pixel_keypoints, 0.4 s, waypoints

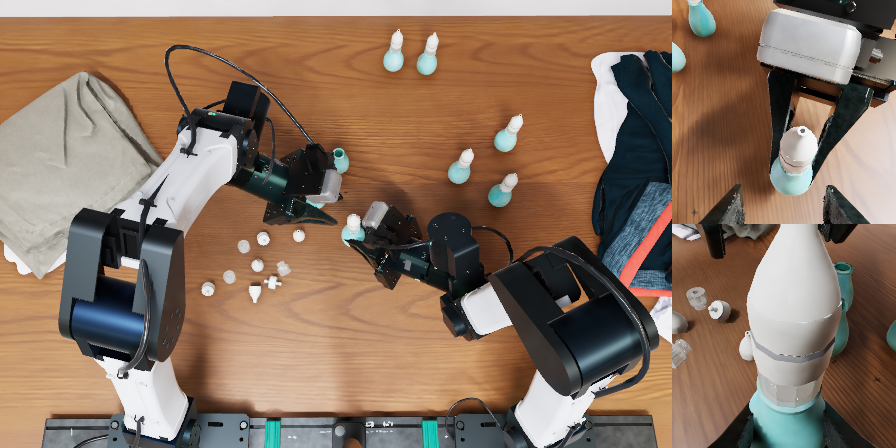R 31 18 891, -80 -32 51, 51 -81 30, 26. L -6 -23 829, 79 35 49, -20 92 -34, 38. Camera 908, 1 -33 -94

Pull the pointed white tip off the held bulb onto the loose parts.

R577552495505524496518496492 L434437488500512489508453490
